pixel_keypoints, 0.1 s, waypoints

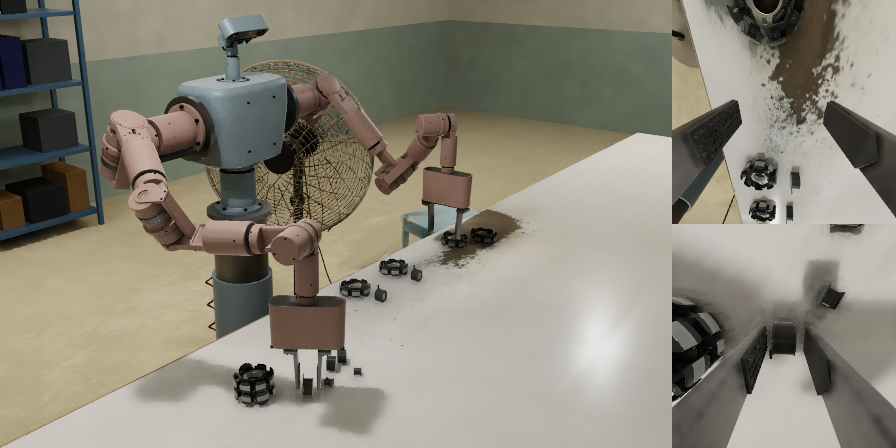R -57 323 1500, 0 94 34, 100 2 -4, 35. L 324 19 2186, 0 94 34, 80 21 -56, 82. Camera 851, 0 -94 -34

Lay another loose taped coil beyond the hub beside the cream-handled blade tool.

R472659501467736500477737502 L609453500623515499592503501
